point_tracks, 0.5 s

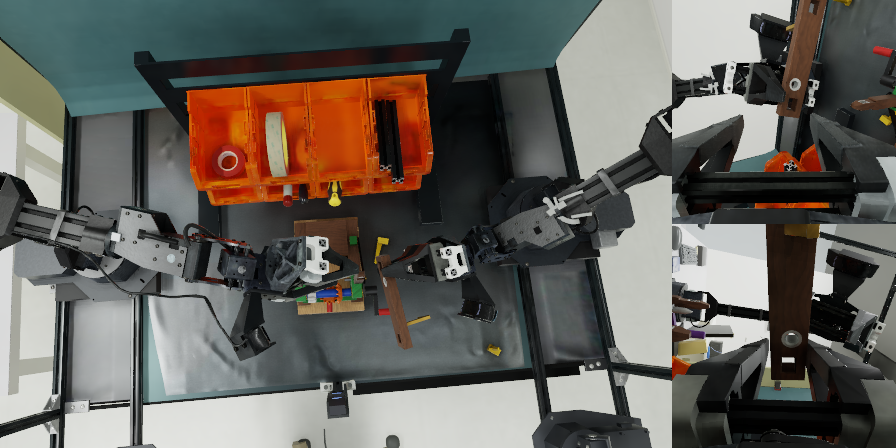R 85 76 718, -94 23 -24, 23 -7 -97, 28. L 7 74 652, 87 17 46, -49 35 80, 55. Camera 1043, 0 -22 -98
0: (456.9, 253.0, 0.747)
1: (385.0, 271.5, 0.741)
2: (395.5, 272.5, 0.695)
10: (261.1, 264.9, 0.596)
11: (328.1, 282.4, 0.681)
12: (354.2, 268.8, 0.622)

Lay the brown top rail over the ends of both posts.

0: (449.7, 253.4, 0.729)
1: (382.8, 262.3, 0.685)
2: (389.7, 260.1, 0.667)
10: (277.1, 274.8, 0.599)
11: (346.5, 288.9, 0.678)
12: (371.1, 283.8, 0.612)
